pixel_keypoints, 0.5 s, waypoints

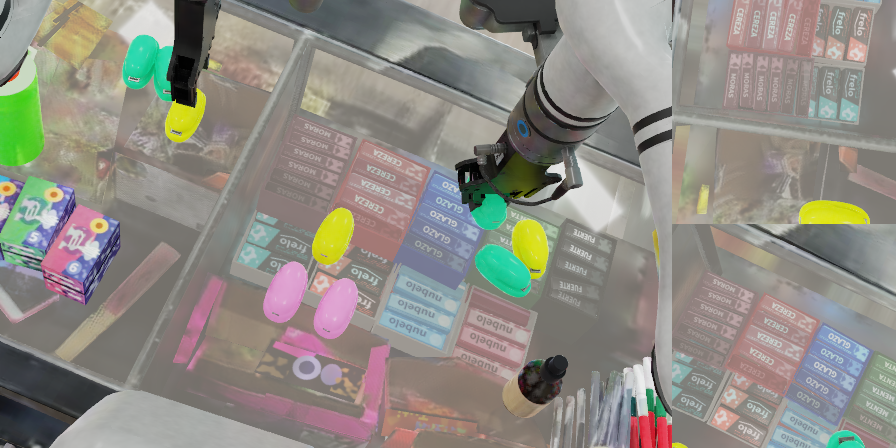R 140 -25 800, -12 33 94, 98 -10 16, 23. L -130 -135 801, -17 39 90, -20 88 -42, 38. Camera 709, 19 -50 -85

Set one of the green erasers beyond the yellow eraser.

R653359505611440509633444501 L357153501323293504385258499
